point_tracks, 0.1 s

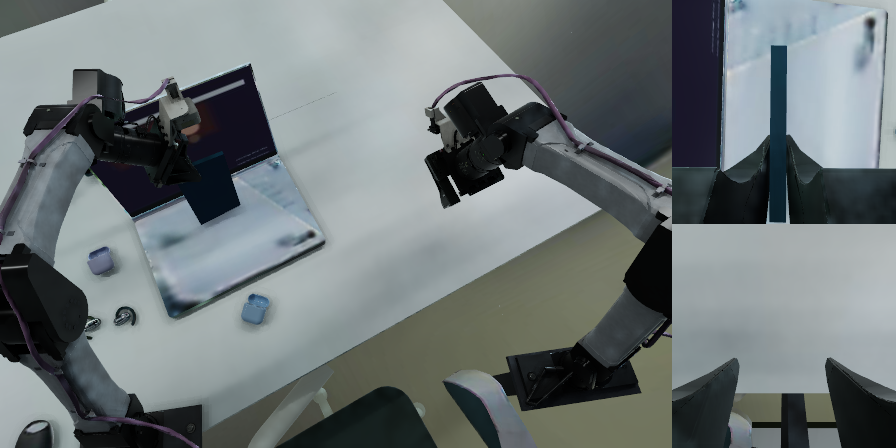R 242 -59 819, -13 16 98, 88 -43 19, 66. L -264 -95 775, 68 4 73, 49 72 -49, 9. Camera 835, 0 -41 -91
0: (487.8, 177.5, 0.702)
1: (440.0, 203.2, 0.811)
2: (475.8, 185.1, 0.827)
10: (127.8, 164.1, 0.687)
11: (197.6, 178.5, 0.767)
12: (192.5, 168.2, 0.782)

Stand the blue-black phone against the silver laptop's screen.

0: (487.8, 177.4, 0.702)
1: (439.9, 203.1, 0.811)
2: (475.9, 184.9, 0.827)
10: (124.9, 158.2, 0.680)
11: (195.9, 170.0, 0.760)
12: (192.6, 162.6, 0.769)
